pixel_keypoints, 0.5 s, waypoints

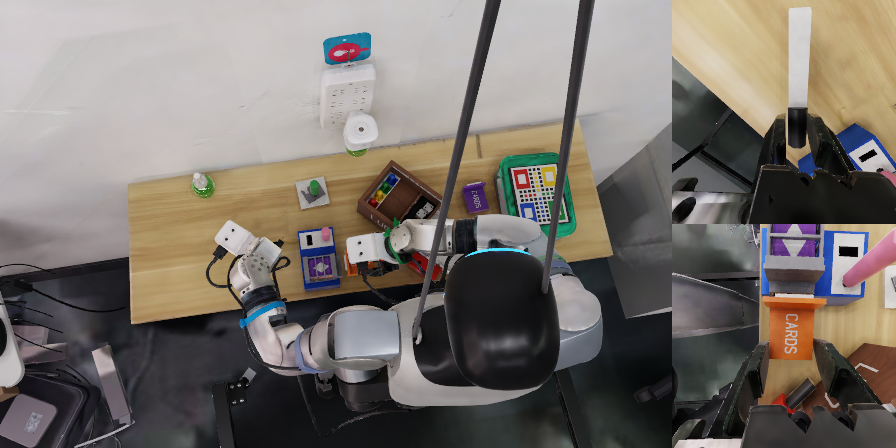R 62 74 1186, -45 32 83, -17 -95 28, 43. L -156 73 1187, -21 12 97, 58 -79 22, 20. Camera 1220, 0 -27 -96

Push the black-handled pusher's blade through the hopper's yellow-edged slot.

R564529500532563505530548495 L406568487418563488408565495
